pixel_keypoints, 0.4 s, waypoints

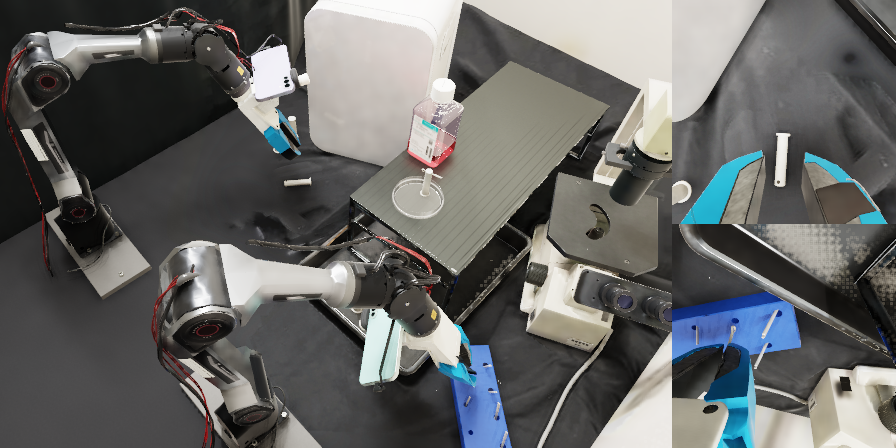R 221 247 869, 48 53 70, 20 -84 50, 2. L -89 -163 1127, 47 50 73, 12 78 -61, 24. Camera 904, 0 -62 -79

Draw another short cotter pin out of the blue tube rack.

R609669478633717481634703479 L428338502457404501456380504
